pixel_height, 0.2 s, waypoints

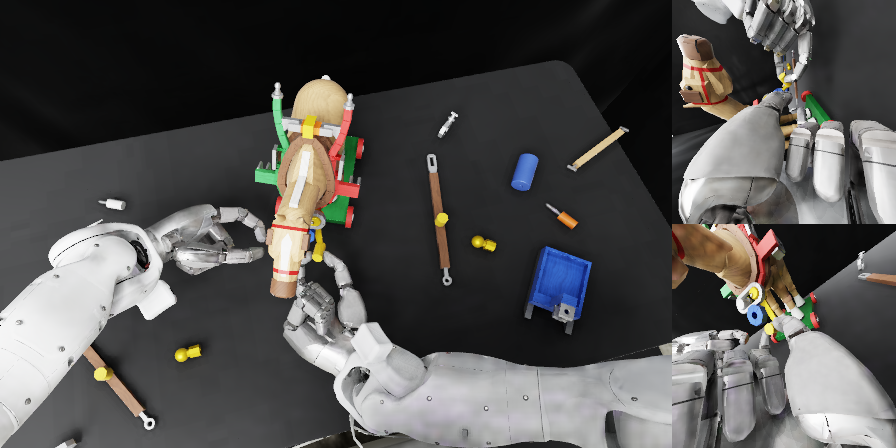R -27 635 177, -6 -31 95, 97 -24 -2, 16, tips -38 -88 191, -35 -110 192, -18 -80 94, 2 -81 88, 23 -81 82. L -114 630 192, 90 38 -20, -5 55 84, 20, tips -39 85 193, -38 112 193, -17 77 97, 3 78 91, 24 78 85. Camera 727, 0 94 34, 100 0 0

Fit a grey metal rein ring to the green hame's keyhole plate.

R315255092499502504499t500500500i500500500l500500500 L260245097500500500502t500500500i500500500l500500500
